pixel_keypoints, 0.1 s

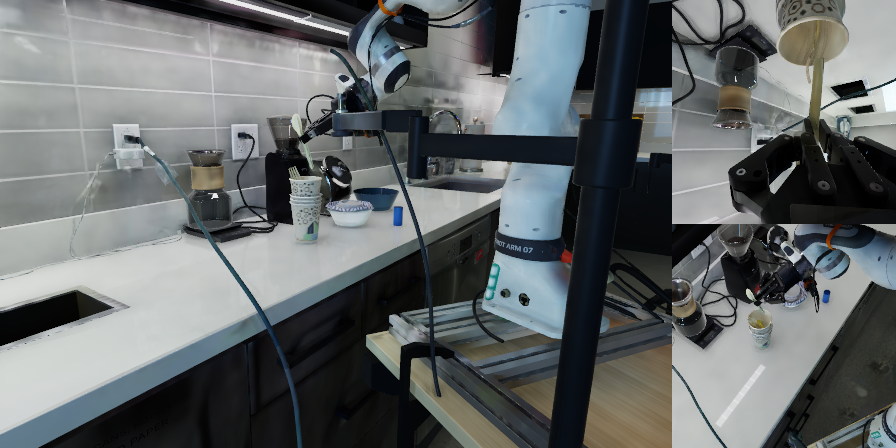R -83 -226 1164, -78 61 -15, 33 19 -93, 13. Camera 330, 0 -97 -23

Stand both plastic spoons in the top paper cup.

R504340501467379497469379507
